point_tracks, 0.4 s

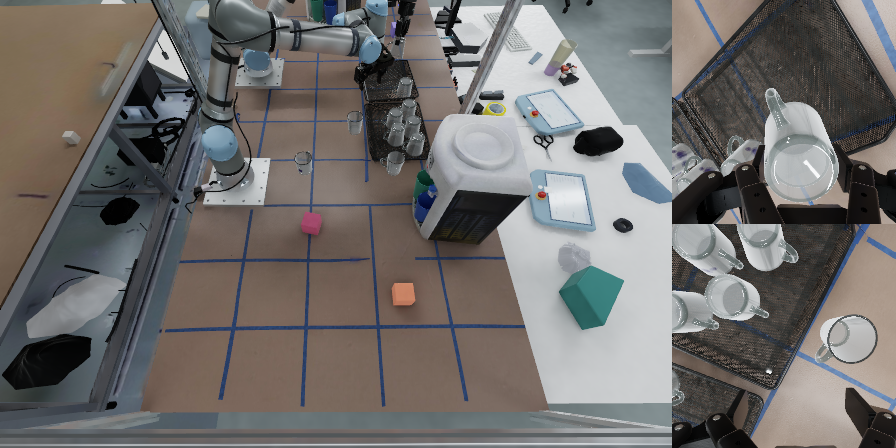R 147 -596 1254, 2 48 88, -88 42 -22, 87. L 315 -904 1442, -10 73 67, 48 -56 68, 60. Camera 1004, -2 -48 -88
0: (372.6, 59.4, 1.149)
1: (380.4, 82.6, 1.266)
2: (359.3, 90.5, 1.243)
10: (405.5, 13.2, 1.361)
11: (401.8, 41.6, 1.469)
12: (396.5, 43.7, 1.415)

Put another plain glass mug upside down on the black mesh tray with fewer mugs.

0: (367.8, 67.9, 1.155)
1: (376.1, 90.2, 1.272)
2: (354.9, 98.2, 1.249)
10: (404.2, 17.1, 1.378)
11: (400.2, 43.0, 1.486)
12: (398.0, 46.2, 1.464)
